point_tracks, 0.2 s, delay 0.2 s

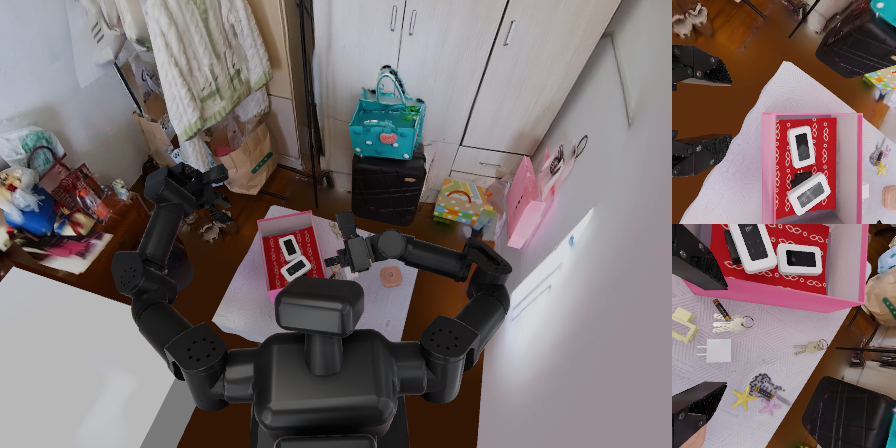R 29 113 1336, -13 13 98, 96 -24 16, 71. L -358 -35 1363, 41 40 82, 22 83 -52, 25. Camera 1304, 1 -54 -84
0: (351.0, 256.5, 1.218)
1: (331.4, 261.9, 1.329)
2: (358.0, 254.9, 1.344)
10: (204.9, 197.1, 1.264)
11: (229.6, 219.0, 1.351)
12: (228.5, 208.0, 1.374)

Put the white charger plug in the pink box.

0: (358.0, 263.8, 1.238)
1: (338.6, 269.3, 1.349)
2: (364.9, 262.4, 1.363)
10: (204.9, 197.1, 1.264)
11: (229.6, 219.1, 1.351)
12: (228.4, 207.9, 1.375)
